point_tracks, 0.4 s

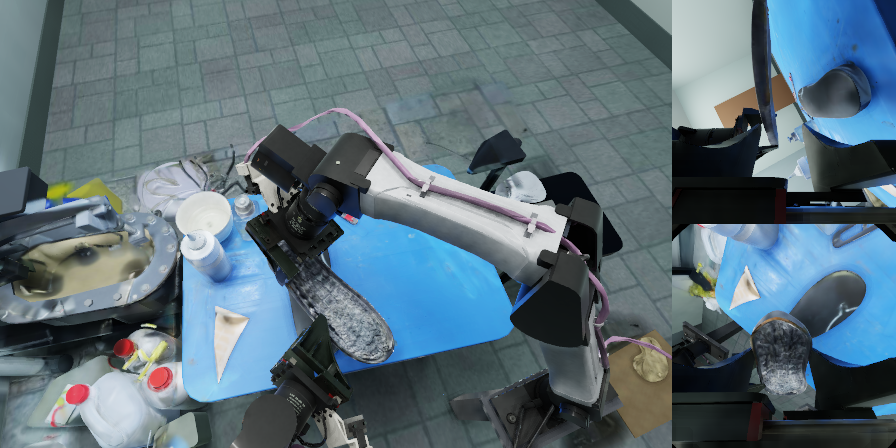R -66 67 587, -45 46 77, 61 -47 64, 76. L -33 172 559, 50 -50 71, -43 56 70, 60. Camera 860, 0 -47 -88
0: (326.9, 232.2, 0.495)
1: (275.5, 280.4, 0.556)
2: (315.0, 249.2, 0.617)
10: (267.2, 395.3, 0.475)
11: (306.1, 340.2, 0.588)
12: (325.8, 322.7, 0.531)

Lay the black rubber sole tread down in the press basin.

0: (326.9, 232.2, 0.495)
1: (284.6, 273.2, 0.569)
2: (307.2, 255.3, 0.604)
10: (275.0, 380.9, 0.477)
11: (314.0, 327.2, 0.587)
12: (333.8, 310.3, 0.529)
